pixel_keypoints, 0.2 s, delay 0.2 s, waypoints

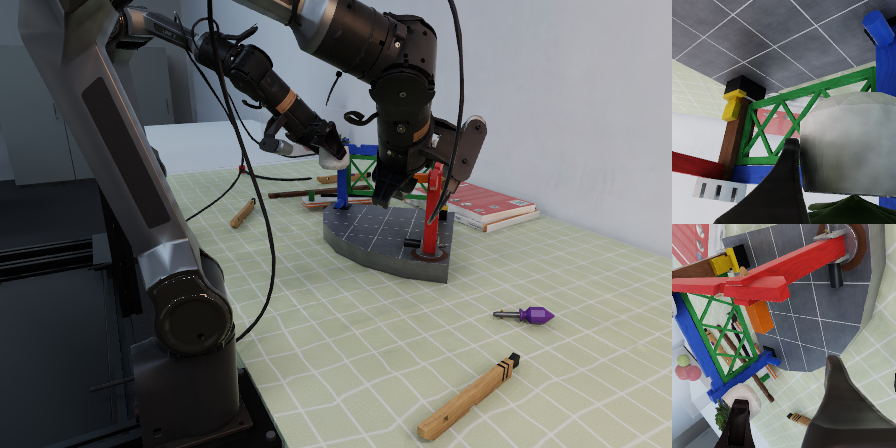R 90 -57 610, 11 40 91, -42 85 -32, 29. L -11 -142 881, 64 58 51, -50 -20 84, 62. Camera 337, 0 -94 -34

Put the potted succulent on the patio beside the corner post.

R569361499574414500559462498 L478341494517402469525406506
